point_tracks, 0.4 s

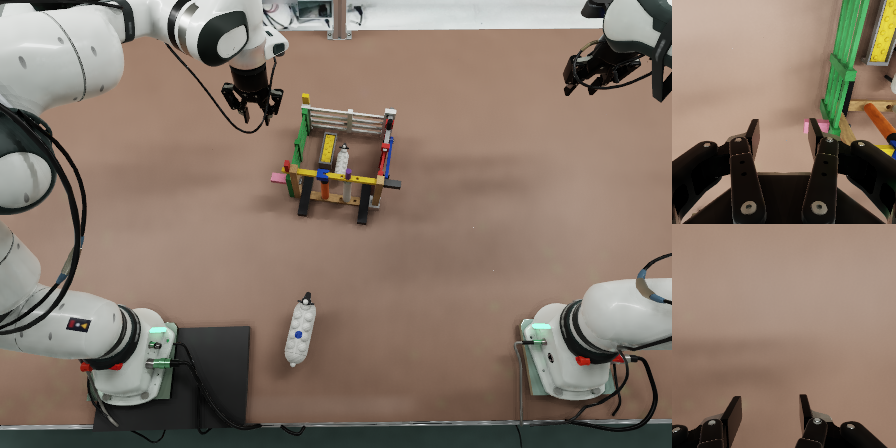R 545 -300 894, -1 34 94, 100 -2 2, 52. L -193 -257 983, -4 51 86, 99 13 -3, 48. Camera 1055, 0 -34 -94
0: (616.1, 49.4, 0.781)
1: (564.3, 90.1, 0.893)
2: (596.1, 89.5, 0.894)
10: (250.4, 79.4, 0.880)
11: (270.9, 121.1, 0.982)
12: (243.7, 117.6, 0.984)

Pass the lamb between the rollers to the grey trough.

0: (616.1, 49.4, 0.781)
1: (564.2, 90.0, 0.893)
2: (596.2, 89.5, 0.894)
10: (198.8, 77.7, 0.852)
11: (226.0, 120.7, 0.954)
12: (198.6, 116.9, 0.957)
